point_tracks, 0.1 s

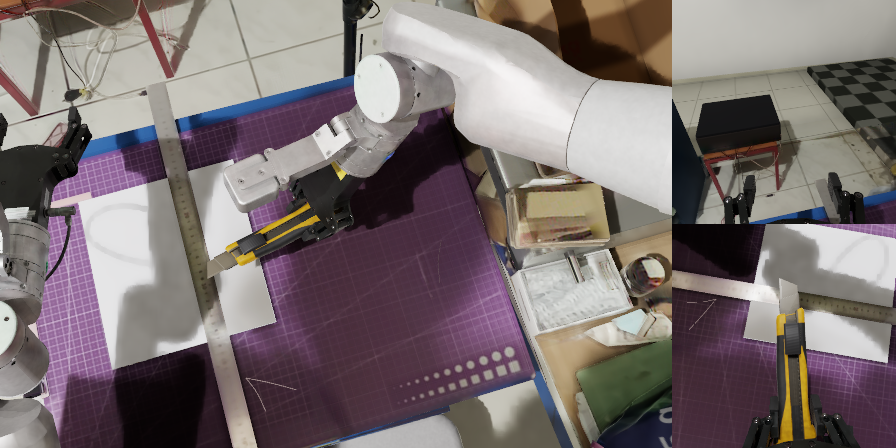R -35 -8 875, -40 47 79, -48 -84 26, 31. L -314 -104 794, -9 -84 53, 100 -9 2, 70. Camera 961, 0 -30 -95
0: (348.7, 161.3, 0.781)
1: (315.9, 235.4, 0.869)
2: (295.5, 198.6, 0.882)
10: (21.6, 220.5, 0.730)
11: (79.9, 121.1, 0.795)
12: (-6.3, 128.4, 0.793)

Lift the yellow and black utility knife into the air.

0: (348.4, 162.4, 0.782)
1: (312.6, 230.6, 0.872)
2: (298.5, 205.3, 0.881)
10: (25.1, 218.8, 0.729)
11: (85.6, 119.7, 0.794)
12: (-0.9, 124.7, 0.791)
